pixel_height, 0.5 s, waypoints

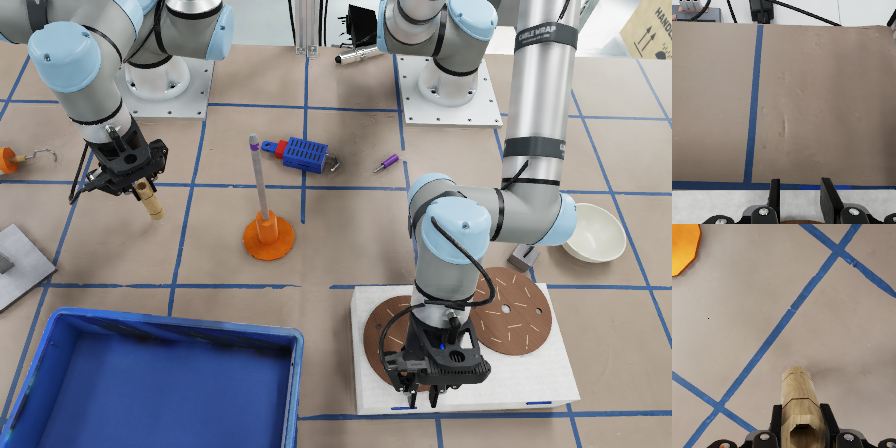R -315 686 458, 0 100 0, -79 0 -62, 29. L 172 695 102, 2 86 -50, -100 0 -4, 30. Camera 813, 5 86 50, 100 -6 0

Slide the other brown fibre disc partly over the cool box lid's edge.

R144189128499500500472 L419378109500500500501
